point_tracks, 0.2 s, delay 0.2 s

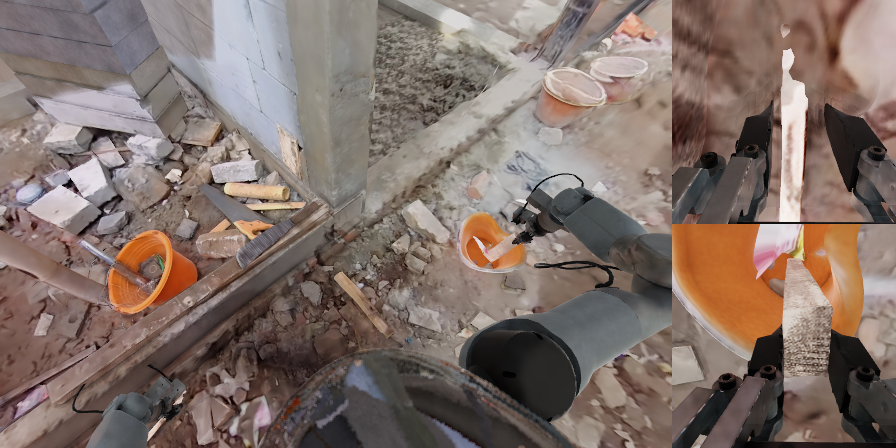R 632 58 1120, 1 36 93, 79 -58 21, 22. L -527 595 1066, -3 41 91, 80 56 -23, 31. Camera 1235, 0 -53 -85
0: (535.9, 228.6, 1.008)
1: (512.3, 244.0, 1.116)
2: (520.4, 236.9, 1.125)
10: (161.2, 406.1, 0.957)
11: (183.4, 407.5, 1.060)
12: (172.9, 396.9, 1.072)

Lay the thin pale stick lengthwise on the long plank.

0: (530.4, 230.4, 1.035)
1: (511.3, 244.8, 1.143)
2: (515.0, 241.4, 1.147)
10: (160.8, 406.4, 0.958)
11: (179.6, 404.4, 1.065)
12: (175.5, 400.3, 1.069)
